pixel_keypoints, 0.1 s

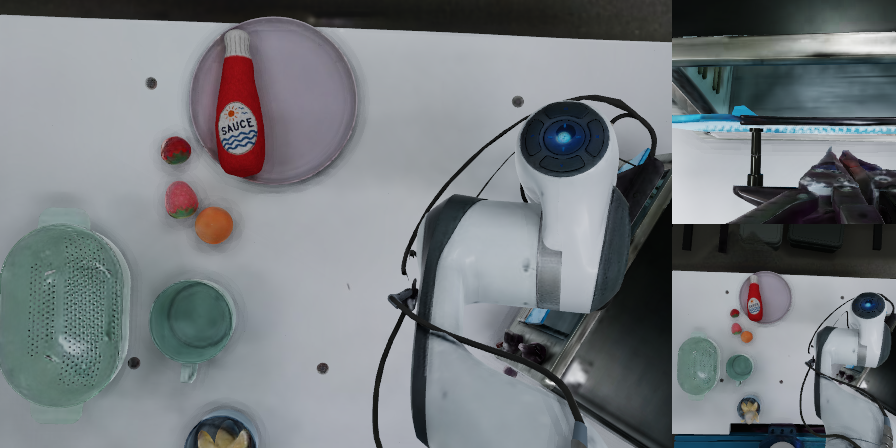R 329 -1 889, 37 20 91, -52 85 2, 1. Camera 1053, 3 -5 -100

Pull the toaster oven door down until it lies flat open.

R692453531708476524703491524
